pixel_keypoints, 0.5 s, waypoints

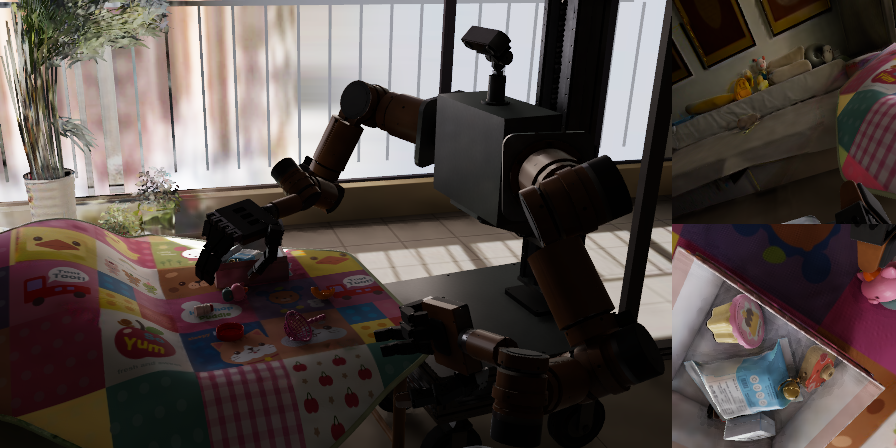R -259 127 1901, -11 94 32, 98 4 22, 99, tips -94 -63 158, -139 -166 150, -115 -187 147, -37 -90 43, -19 -109 34. L 103 282 1393, -85 49 -17, -47 -58 67, 151, tips -95 46 167, -184 208 114, -159 232 111, -37 91 42, -19 109 34. Camera 843, 0 -94 -34

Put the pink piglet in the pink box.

R404534508380598509423599507t501500500i500500500m500499500r500500500l500500500 Lt500500500i500500500m500500500r500500499l500500500
